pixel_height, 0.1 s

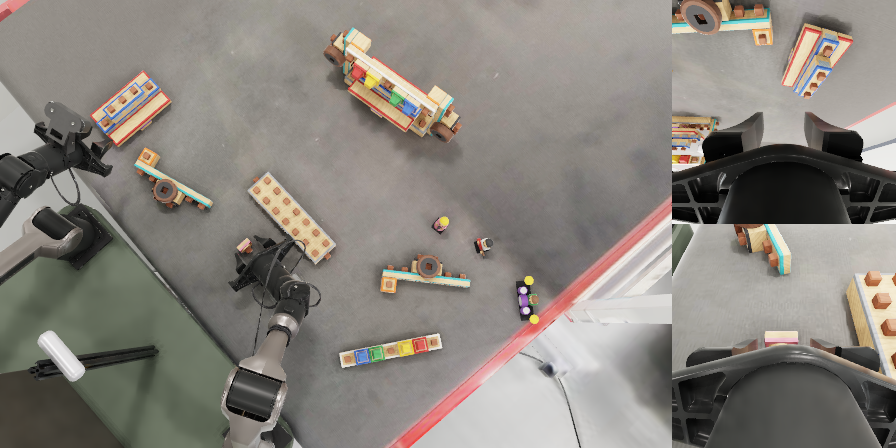R -191 1468 153, -52 64 57, 74 0 68, 50. L -472 1285 354, 33 79 52, -84 0 54, 44. Camera 1498, 0 99 14, 100 0 0

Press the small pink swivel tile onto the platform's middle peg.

R249250029499499500500 L097138213500500500501
